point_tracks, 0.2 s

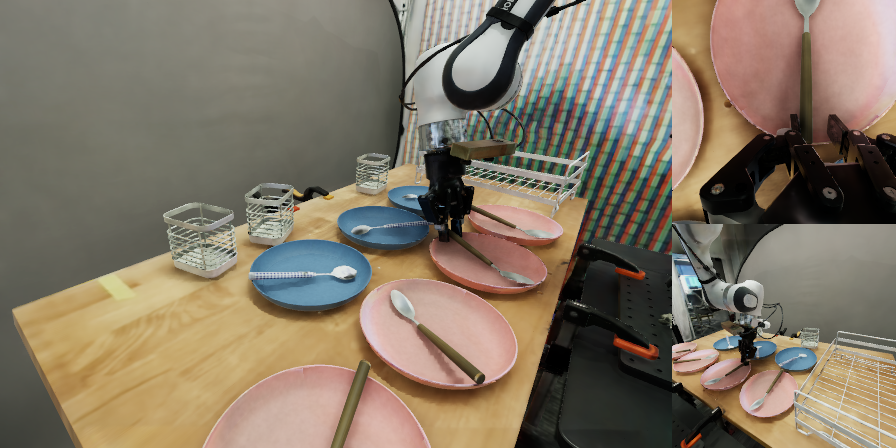R 230 20 658, 14 98 17, -85 20 -49, 31. Camera 319, 3 -91 -42
0: (445.3, 174.4, 0.638)
1: (458.6, 231.3, 0.670)
2: (441.6, 236.8, 0.646)

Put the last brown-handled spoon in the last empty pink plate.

0: (447.8, 146.1, 0.621)
1: (461.4, 205.9, 0.654)
2: (442.9, 210.8, 0.628)
